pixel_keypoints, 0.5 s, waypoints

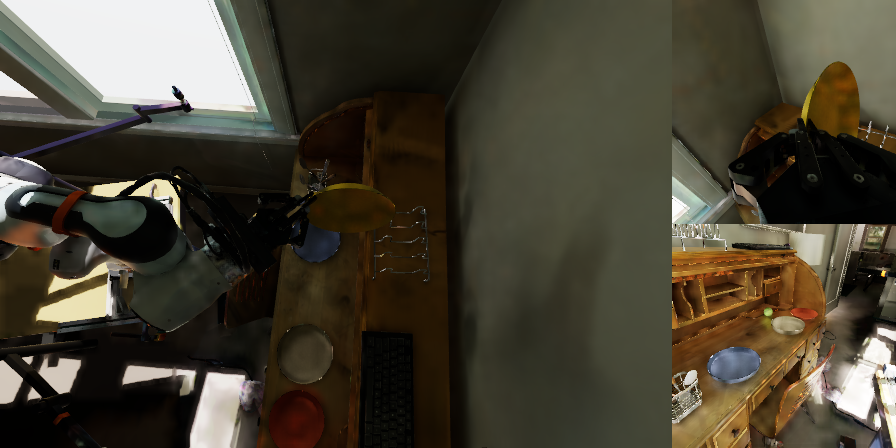R -53 -50 612, 70 -60 38, 64 77 3, 3. Camera 1270, 0 -28 -96

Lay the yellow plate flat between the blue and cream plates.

R391560721432521740436528730
